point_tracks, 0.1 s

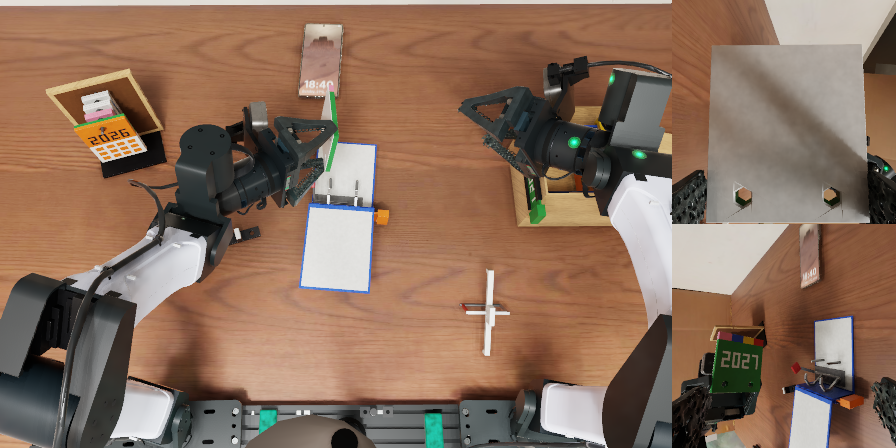R 192 -135 751, -72 -34 60, 53 29 80, 93. L -19 -105 767, 81 -43 39, 16 -49 -86, 79. Camera 883, 0 -34 -94
0: (566.5, 146.3, 0.678)
1: (465.1, 104.0, 0.706)
2: (492.4, 140.6, 0.796)
10: (245.5, 182.7, 0.720)
11: (327.5, 124.4, 0.725)
12: (317.5, 168.3, 0.810)

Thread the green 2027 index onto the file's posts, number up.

0: (533.6, 156.5, 0.696)
1: (438.9, 106.8, 0.702)
2: (449.8, 155.3, 0.798)
10: (258.9, 187.3, 0.730)
11: (340.9, 140.2, 0.732)
12: (341.1, 167.0, 0.782)
